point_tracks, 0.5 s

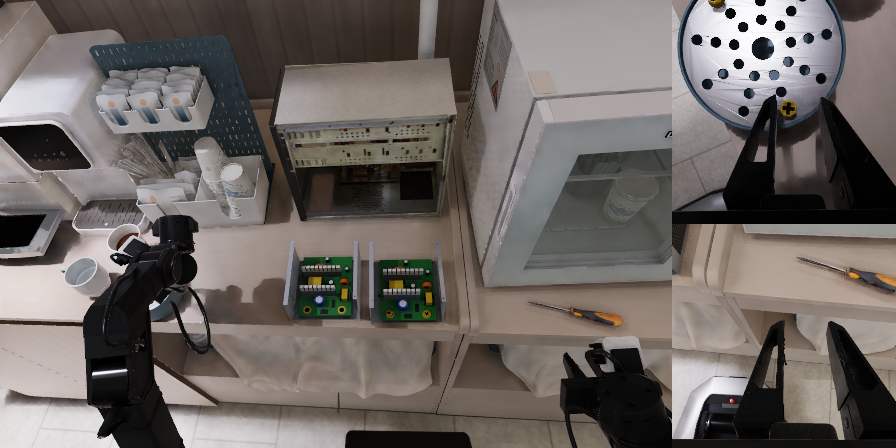R 364 204 649, 6 -35 94, 99 -8 -9, 28. L -359 117 908, -48 22 85, 48 -75 46, 25. Camera 845, -12 -56 -82
0: (625.0, 423.1, 0.536)
1: (563.3, 361.5, 0.651)
2: (596.5, 359.9, 0.646)
10: (173.7, 273.1, 0.806)
11: (171.6, 271.4, 0.919)
12: (157.5, 288.8, 0.898)

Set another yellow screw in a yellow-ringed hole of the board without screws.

0: (625.3, 423.0, 0.536)
1: (563.1, 361.4, 0.651)
2: (597.1, 359.7, 0.646)
10: (172.5, 282.3, 0.812)
11: (173.3, 277.9, 0.926)
12: (159.9, 292.1, 0.910)
